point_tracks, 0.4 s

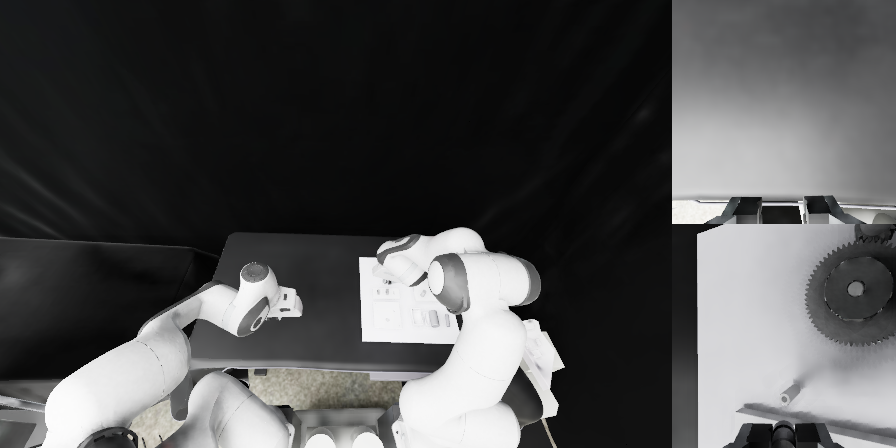R 221 246 1163, -40 59 70, 92 28 29, 11. L -209 309 907, -1 66 75, 100 -1 2, 21. Camera 1089, 1 -66 -75
0: (404.0, 268.2, 1.079)
1: (384.7, 280.8, 1.159)
2: (391.0, 282.4, 1.168)
10: (266.7, 300.5, 0.817)
11: (279.3, 316.7, 0.907)
12: (267.0, 316.9, 0.906)

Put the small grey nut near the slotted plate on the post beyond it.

0: (402.8, 267.5, 1.094)
1: (384.7, 280.4, 1.174)
2: (388.6, 281.5, 1.180)
10: (266.7, 300.5, 0.817)
11: (279.5, 316.6, 0.907)
12: (266.8, 316.9, 0.906)
